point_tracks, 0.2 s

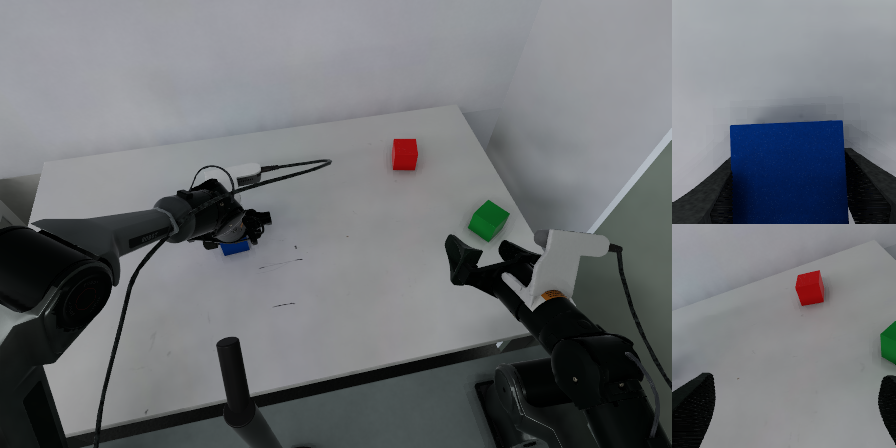R 205 35 614, -26 -50 82, 93 9 36, 94. L -193 21 812, -13 22 97, 96 -22 17, 55. Camera 700, -1 -59 -81
0: (534.1, 303.9, 0.515)
1: (446.6, 245.6, 0.593)
2: (511.4, 251.5, 0.634)
10: (226.1, 220.9, 0.696)
11: (253.7, 230.7, 0.819)
12: (213.6, 239.6, 0.805)

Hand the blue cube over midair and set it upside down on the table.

0: (531.3, 286.7, 0.498)
1: (438.5, 228.5, 0.568)
2: (495.1, 246.5, 0.624)
10: (225.7, 220.6, 0.702)
11: (242.9, 232.7, 0.821)
12: (225.3, 236.8, 0.815)
